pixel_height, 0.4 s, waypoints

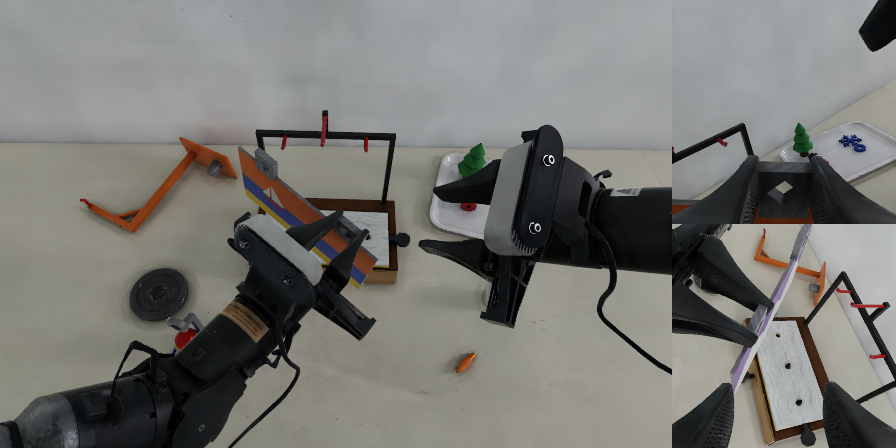R 100 315 229, -69 56 45, 31 -34 89, 48. L 10 364 250, 61 7 79, 76 23 -61, 28. Camera 628, 0 81 58, 100 0 0

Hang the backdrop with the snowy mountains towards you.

R373204338516455498501 L335292250510552517472
